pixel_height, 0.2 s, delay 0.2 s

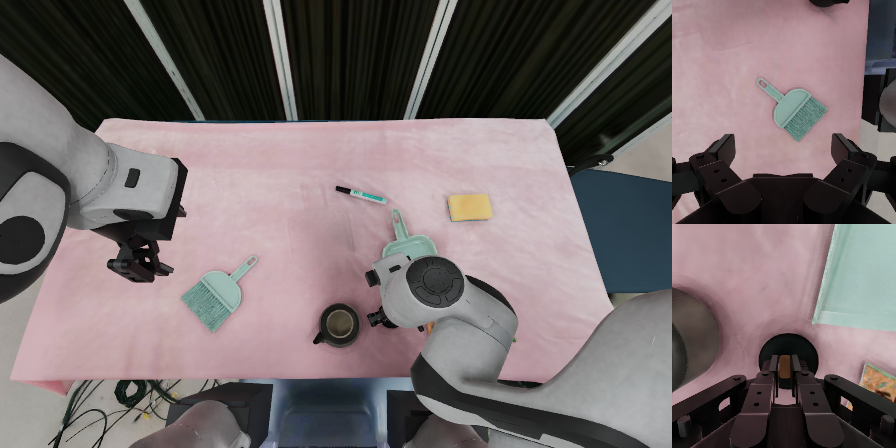R 128 714 68, 0 100 -3, 93 1 37, 10. L -251 447 151, 2 100 -1, -2 -1 -100, 85. Camera 757, 0 93 37, 100 0 0

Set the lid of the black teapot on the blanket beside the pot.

R392312043501499499490
